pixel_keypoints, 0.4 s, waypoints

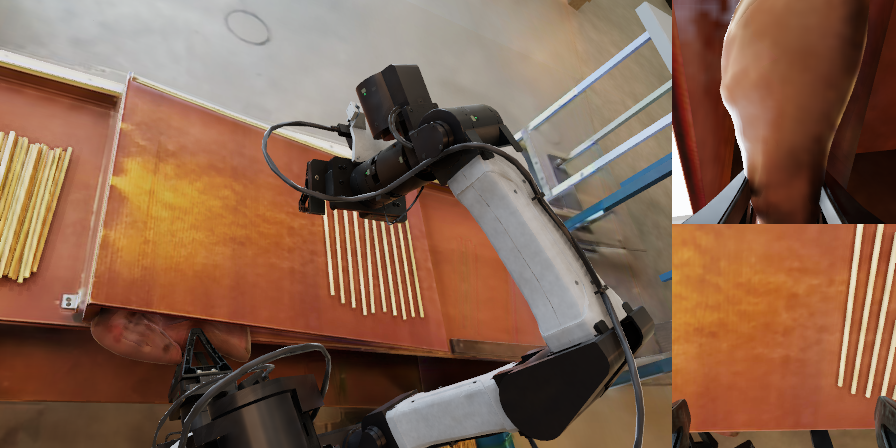R -1 -24 697, -49 25 84, 87 9 48, 92. L -198 167 713, -26 -82 52, -46 58 68, 31. Camera 728, 47 -48 -75

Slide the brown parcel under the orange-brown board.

R549432499461468498535480501 L372807506356691514368663501
